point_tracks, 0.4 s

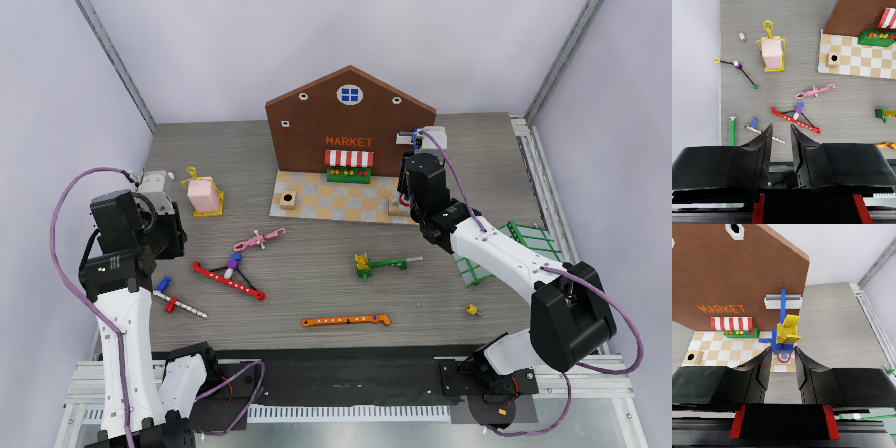R 181 -122 941, 8 -66 74, 100 7 -4, 34. L -320 23 838, 1 -33 94, 100 -2 -2, 26. Camera 966, -2 -50 -87
0: (419.9, 203.1, 0.852)
1: (404.2, 169.0, 0.942)
2: (428.2, 170.5, 0.940)
10: (151.0, 260.5, 0.725)
11: (188.0, 235.4, 0.837)
12: (165.5, 235.9, 0.838)

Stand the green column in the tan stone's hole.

0: (419.8, 203.5, 0.852)
1: (401.6, 169.2, 0.942)
2: (431.1, 171.1, 0.939)
10: (151.1, 260.6, 0.724)
11: (188.2, 235.4, 0.837)
12: (165.4, 235.9, 0.838)
